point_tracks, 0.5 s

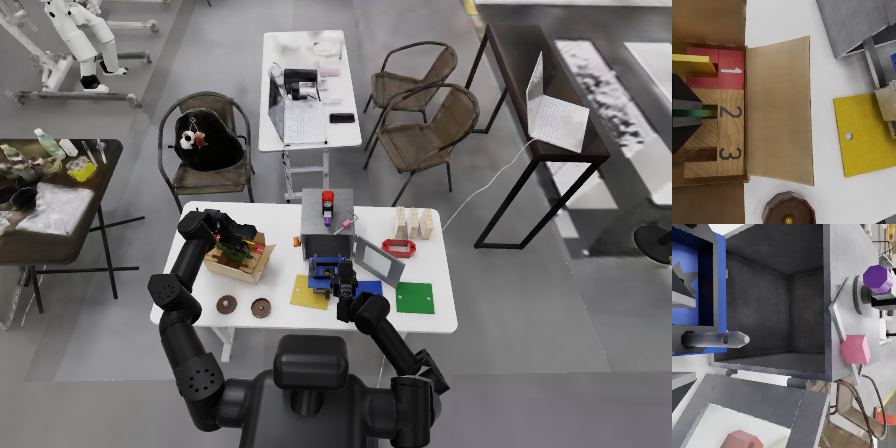R 27 179 1351, -2 -40 92, 100 0 3, 48. L -354 101 1403, 27 57 77, -31 81 -50, 5. Camera 1380, 2 -55 -83
0: (344.7, 290.4, 1.241)
1: (334.0, 272.2, 1.350)
2: (352.4, 272.2, 1.352)
10: (228.8, 233.0, 1.311)
11: (242.9, 253.0, 1.397)
12: (245.7, 247.5, 1.409)

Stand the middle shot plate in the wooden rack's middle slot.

0: (344.7, 290.4, 1.241)
1: (333.9, 272.3, 1.350)
2: (352.5, 272.2, 1.352)
10: (229.9, 235.1, 1.321)
11: (244.1, 254.3, 1.409)
12: (246.3, 249.9, 1.419)
